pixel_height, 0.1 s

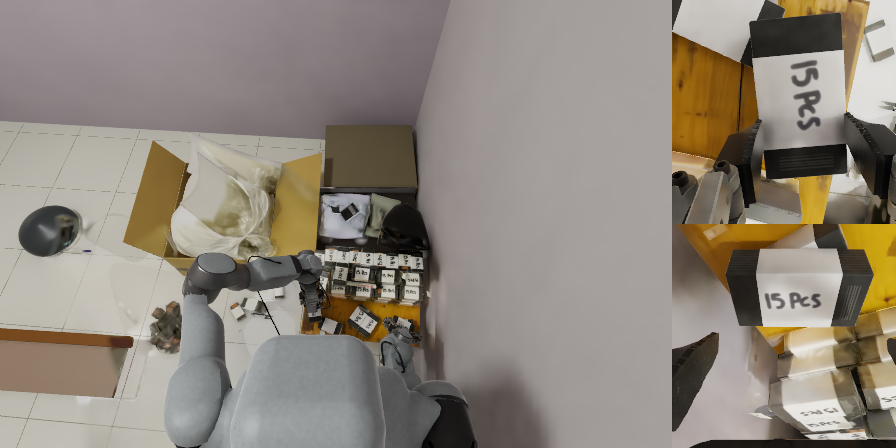R 239 1377 230, 24 87 43, -88 0 48, 99. L -103 1401 307, 1 99 -17, -99 -1 -13, 45. Camera 1469, -1 90 43, 100 1 0

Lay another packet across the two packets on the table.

R403325093500500500501 L322307085500483499485
